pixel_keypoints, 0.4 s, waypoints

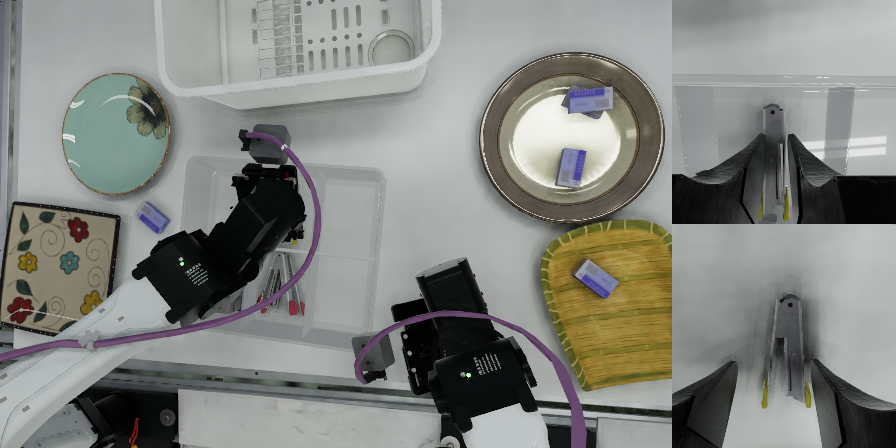R 154 143 668, -14 10 99, -24 -97 6, 58. L -67 -38 702, 22 -57 79, 97 9 -20, 17. Camera 707, -20 -2 -98

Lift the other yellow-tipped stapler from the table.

R647668499612663502607635496 L428539518472469515437465520
